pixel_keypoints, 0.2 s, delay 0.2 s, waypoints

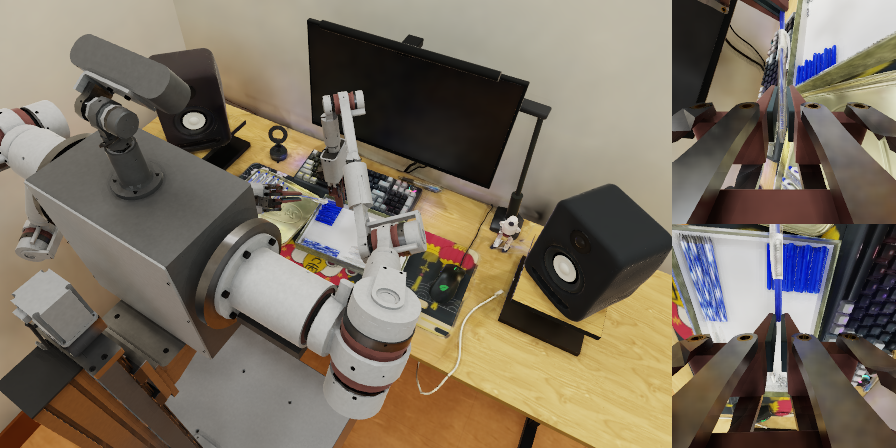R 13 -64 1308, 10 66 74, 36 -72 59, 5. L -117 -80 1344, 86 -8 50, -10 94 32, 8. Camera 1081, 0 -63 -78

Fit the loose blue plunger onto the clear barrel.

R493417504497467506499461502 L421463500460465499460455501
